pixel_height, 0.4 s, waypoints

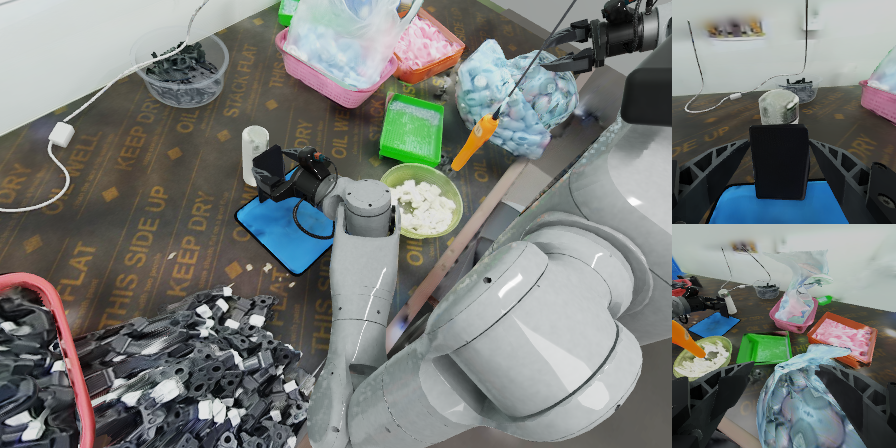R 546 464 749, -78 59 23, 29 2 96, 79. L -31 641 519, -70 33 64, 69 5 72, 72. Camera 747, 14 85 51, 99 -16 0

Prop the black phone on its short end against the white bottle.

L271162106500500499463
